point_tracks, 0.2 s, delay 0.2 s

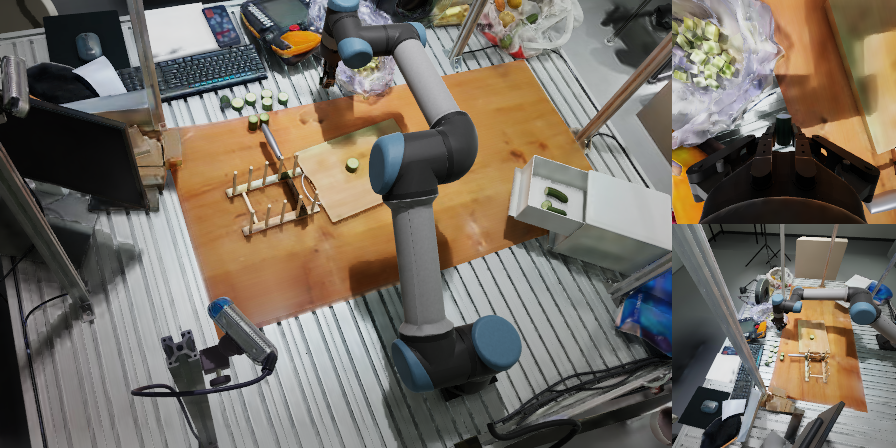R -27 -415 1641, -16 45 88, 1 89 -45, 22. Camera 1348, 16 -44 -88
0: (333.3, 49.3, 1.535)
1: (326.6, 73.5, 1.650)
2: (326.7, 85.0, 1.631)

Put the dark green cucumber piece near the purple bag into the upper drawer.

0: (334.3, 45.6, 1.524)
1: (327.4, 70.7, 1.638)
2: (327.5, 80.9, 1.621)
